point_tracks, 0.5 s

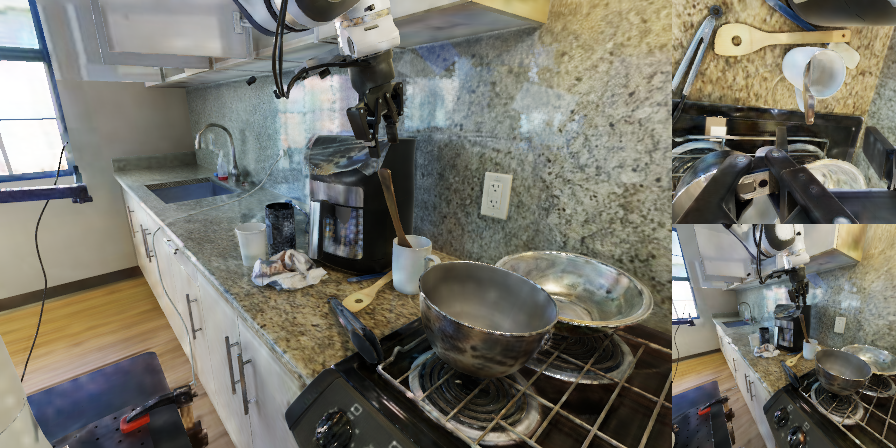R 90 -146 641, 23 80 55, 61 -56 56, 59. Camera 427, -1 -95 -32
0: (373.0, 80.1, 0.575)
1: (372.3, 155.7, 0.619)
2: (395.0, 137.3, 0.663)

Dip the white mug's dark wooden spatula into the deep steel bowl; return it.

0: (371.8, 78.9, 0.573)
1: (371.6, 155.0, 0.617)
2: (394.4, 136.1, 0.661)
